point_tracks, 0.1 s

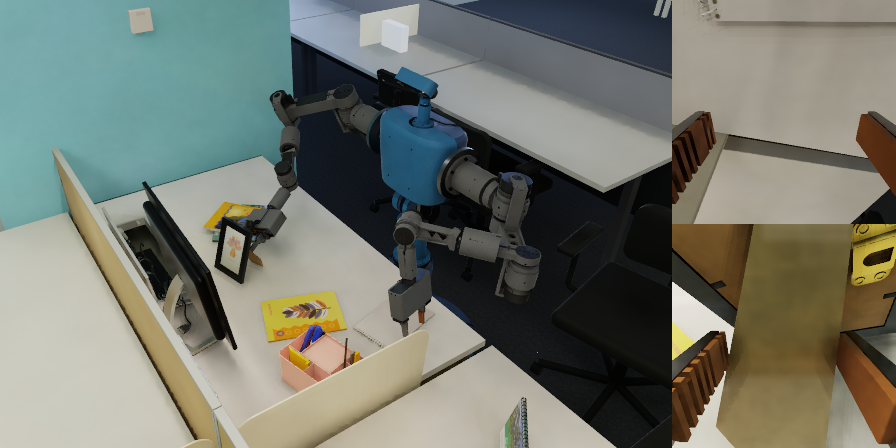R -293 76 1990, -45 74 -50, -78 -5 63, 48. L 215 283 1674, 13 88 46, 68 -42 61, 67. Camera 1269, 0 -83 -56
0: (265.5, 220.1, 2.050)
1: (254.3, 247.8, 1.969)
2: (240.1, 246.2, 2.011)
10: (410.2, 290.2, 1.620)
11: (422.8, 318.1, 1.701)
12: (404.0, 334.4, 1.648)

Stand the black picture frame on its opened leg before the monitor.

0: (265.6, 220.1, 2.049)
1: (250.4, 247.3, 1.981)
2: (244.2, 246.7, 1.999)
10: (410.2, 290.2, 1.619)
11: (422.9, 318.0, 1.701)
12: (403.9, 334.5, 1.648)
